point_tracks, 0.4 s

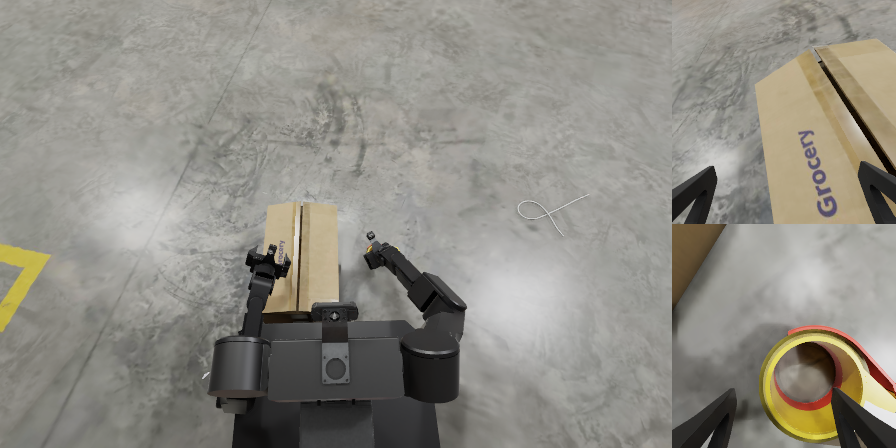R 156 131 1523, -24 7 97, 85 -46 25, 65. L -228 100 1293, 4 -57 82, 95 28 15, 99. Camera 1489, 0 -46 -89
0: (384.3, 256.1, 1.406)
1: (365.0, 260.6, 1.512)
2: (381.9, 250.6, 1.533)
10: (264.5, 275.6, 1.195)
11: (287.5, 256.9, 1.302)
12: (254.6, 247.7, 1.284)

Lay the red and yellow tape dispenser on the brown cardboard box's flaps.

0: (379.6, 258.3, 1.437)
1: (361.7, 262.4, 1.543)
2: (376.9, 253.3, 1.563)
10: (268.2, 282.8, 1.181)
11: (295.5, 270.6, 1.288)
12: (264.4, 256.9, 1.288)
